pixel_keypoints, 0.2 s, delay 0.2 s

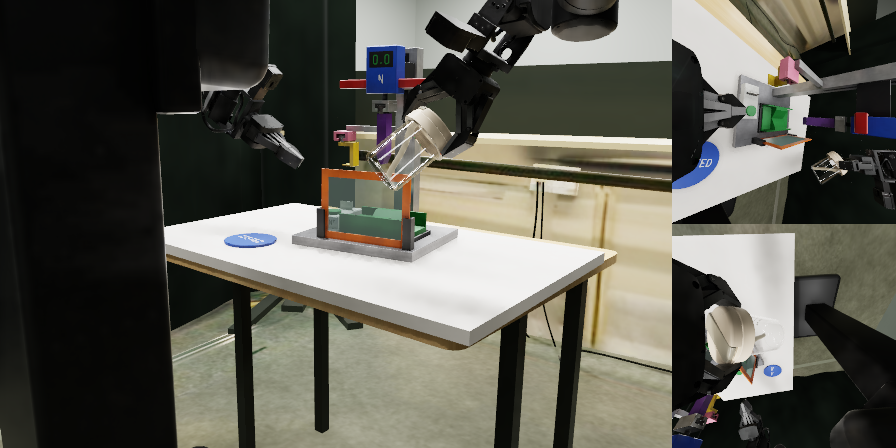R 135 -129 877, -52 76 40, -56 -65 51, 83. L -86 -134 1220, 73 64 -24, -45 18 -88, 0. Camera 276, 0 -98 -21

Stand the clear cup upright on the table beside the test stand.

R599271519578400532536352510 L419353500457405500461404500
